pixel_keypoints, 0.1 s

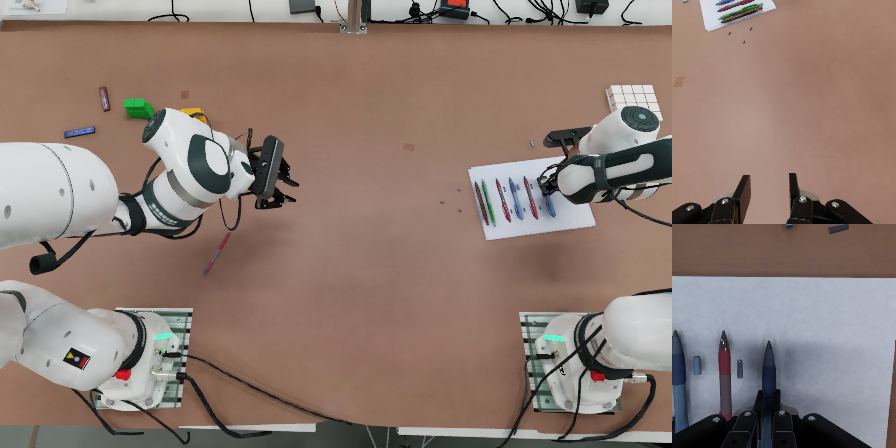R 580 -89 1098, 0 32 95, 99 -12 4, 10. L -104 -76 946, 58 26 77, -19 96 -19, 36. Camera 1038, 0 -32 -95

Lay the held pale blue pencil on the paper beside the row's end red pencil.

R732422508705451508712451507 L419424500454471498460433500
